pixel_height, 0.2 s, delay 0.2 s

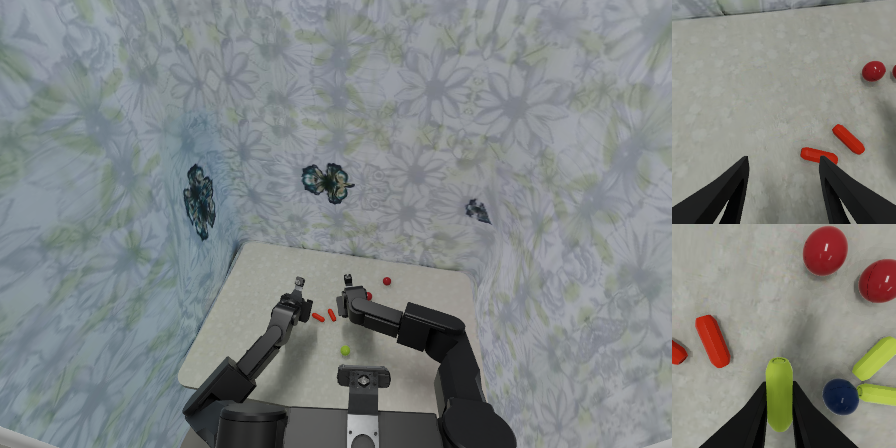R 58 1100 596, -3 98 20, 99 0 15, 17. L -111 1042 600, 21 71 67, 95 0 -31, 51. Camera 1162, 0 73 68, 100 -1 0

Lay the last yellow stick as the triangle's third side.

R379301079502471501494 L302302120500500500499
